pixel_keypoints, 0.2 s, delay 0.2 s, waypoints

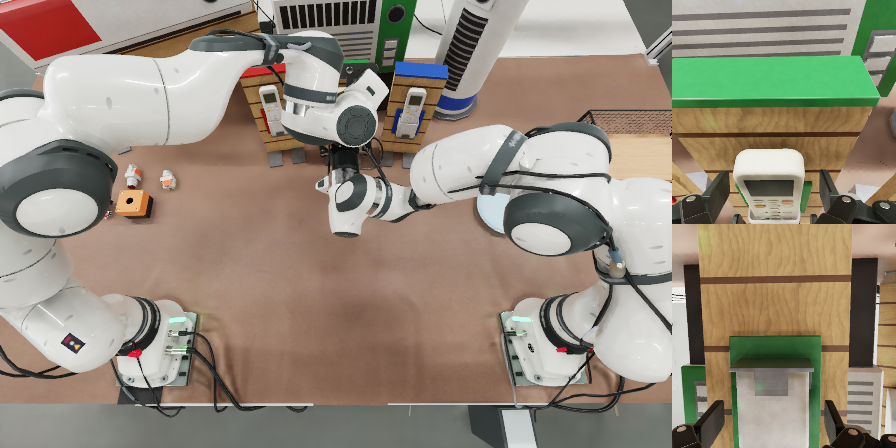R 21 -296 928, -4 -93 36, -100 4 0, 83. L 23 -332 845, -2 -48 88, 100 -3 0, 76. Camera 929, -1 -36 -93

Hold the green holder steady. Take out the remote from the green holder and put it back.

R508404499525352499488352499 L510327497523316498491318497
